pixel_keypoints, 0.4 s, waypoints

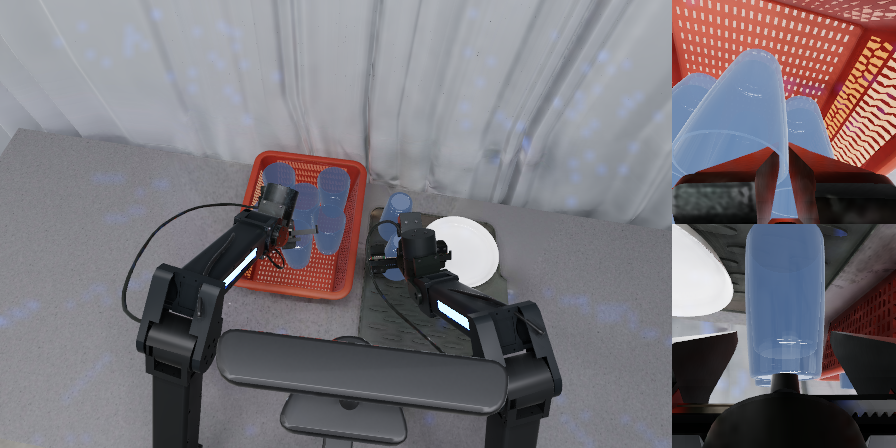R 144 53 1064, -9 -27 96, -99 7 -7, 81. L -123 28 1054, -2 6 100, -100 9 -2, 6. Camera 1048, 2 -50 -87

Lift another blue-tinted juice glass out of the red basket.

R579564499590532499542538498 L438517500439520500448519500
